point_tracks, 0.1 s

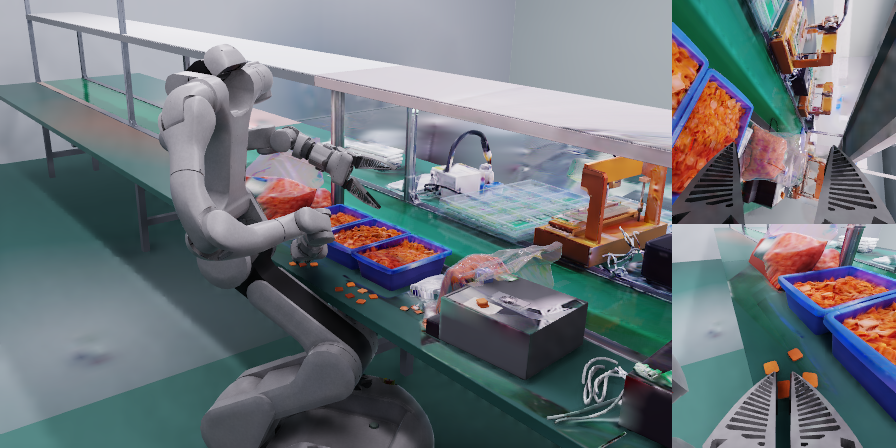R -101 108 2155, -18 31 93, 97 -8 21, 16. L 143 -106 2076, 87 44 -21, 33 -84 -43, 119. Camera 869, 0 -94 -34
0: (307.8, 248.8, 2.043)
1: (296.2, 260.4, 2.151)
2: (308.2, 259.4, 2.159)
10: (349.0, 169.6, 2.101)
11: (394.0, 166.2, 2.047)
12: (376.9, 207.8, 2.106)

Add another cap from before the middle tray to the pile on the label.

0: (312.2, 243.9, 2.003)
1: (303.1, 255.6, 2.114)
2: (314.7, 254.9, 2.119)
